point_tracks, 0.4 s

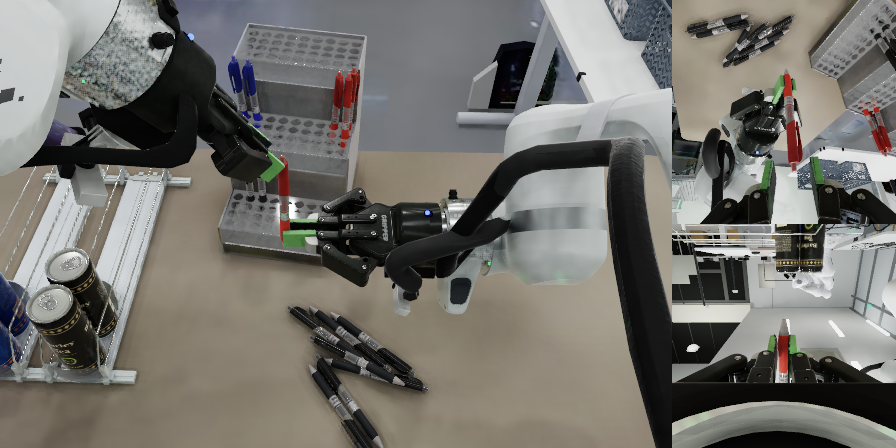R -48 11 662, -100 -2 -1, 0 76 -65, 10. L -68 -65 558, 49 35 80, -44 -69 57, 34. Camera 719, 2 -65 -76
0: (398.8, 235.4, 0.663)
1: (294.9, 223.9, 0.671)
2: (293.6, 244.0, 0.652)
10: (177.1, 90.6, 0.462)
11: (255.3, 139.7, 0.573)
12: (275.9, 174.6, 0.542)

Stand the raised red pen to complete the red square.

0: (398.9, 235.3, 0.663)
1: (294.8, 227.0, 0.668)
2: (293.9, 240.7, 0.655)
10: (203.3, 105.5, 0.486)
11: (278.8, 160.7, 0.588)
12: (286.4, 173.4, 0.577)
